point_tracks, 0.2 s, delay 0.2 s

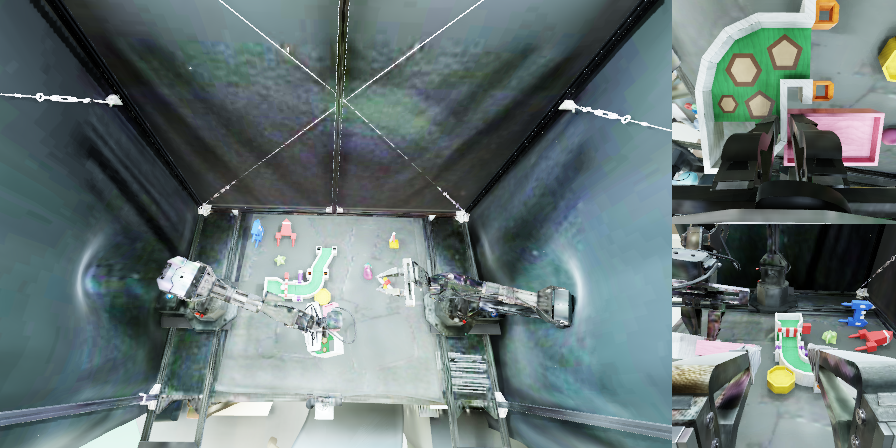R 144 197 992, -99 5 16, 2 -91 41, 33. L -35 369 1028, 47 46 75, -7 -83 55, 6. Camera 1226, 2 -45 -90
0: (416.6, 282.8, 0.972)
1: (379.6, 291.4, 0.981)
2: (379.0, 275.6, 1.003)
10: (306.9, 324.0, 0.938)
11: (325.7, 327.4, 1.036)
12: (326.0, 335.3, 1.021)

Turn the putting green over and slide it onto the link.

0: (403.6, 282.7, 0.977)
1: (367.2, 292.5, 0.983)
2: (366.4, 276.6, 1.007)
10: (298.7, 304.9, 0.956)
11: (326.7, 309.4, 1.031)
12: (326.6, 315.2, 1.020)
